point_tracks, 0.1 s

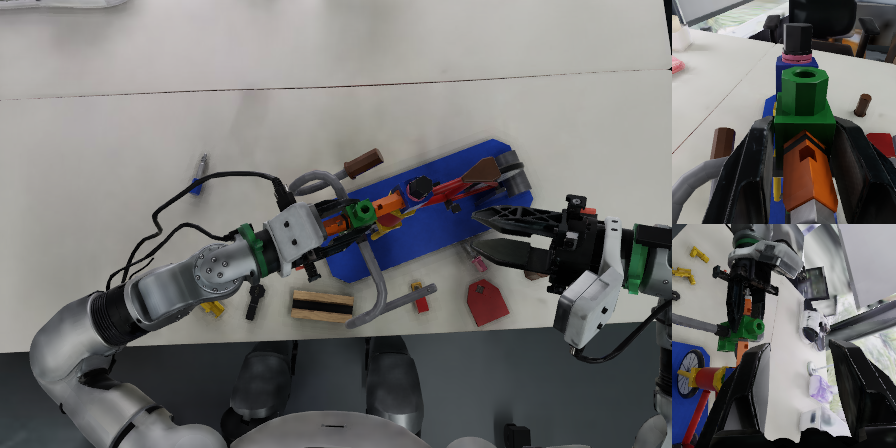R 136 8 515, -92 -17 34, -14 -69 -71, 32. L 23 -8 651, 90 -34 29, 39 91 -14, 26. Camera 862, -1 -15 -99
0: (629.3, 257.2, 0.474)
1: (483.4, 250.8, 0.533)
2: (486.2, 212.4, 0.496)
10: (259.2, 254.0, 0.616)
11: (364.1, 235.2, 0.647)
12: (348.3, 199.1, 0.654)

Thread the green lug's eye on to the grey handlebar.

0: (630.1, 257.7, 0.483)
1: (487.0, 250.7, 0.544)
2: (490.3, 210.7, 0.508)
10: (259.9, 253.9, 0.617)
11: (360.1, 224.8, 0.650)
12: (353.2, 209.1, 0.653)
